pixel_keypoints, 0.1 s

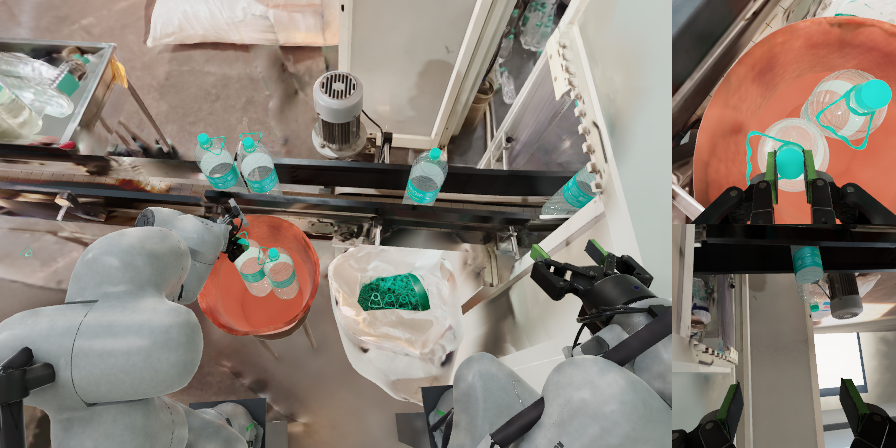R 368 39 628, -9 -50 86, -100 7 -6, 87. L -273 58 1103, 36 16 92, 58 73 -36, 25. Camera 1115, 0 -45 -89

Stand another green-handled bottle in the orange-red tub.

L378531507411554502398525511
